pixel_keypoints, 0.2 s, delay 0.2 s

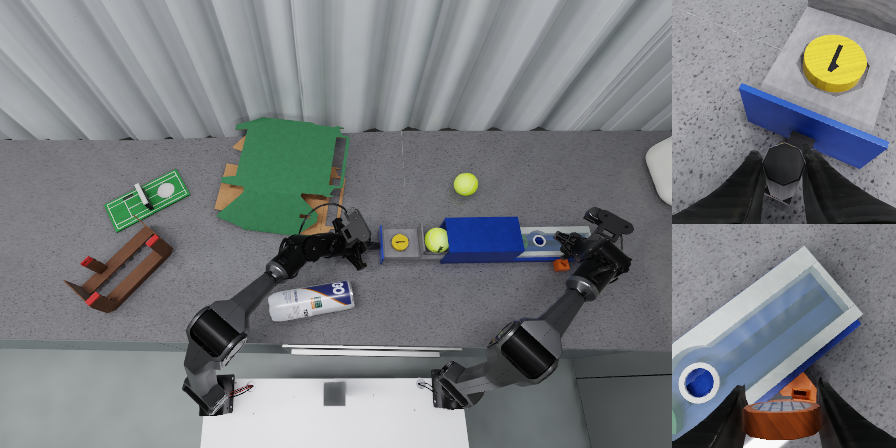R 598 62 989, 30 -1 95, 81 53 -25, 35. L 80 46 1055, 66 -4 75, 44 83 -34, 20. Camera 1056, 0 -38 -92

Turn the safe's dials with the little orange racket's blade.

R758544492741534486749542495 L491532501522532505519522499
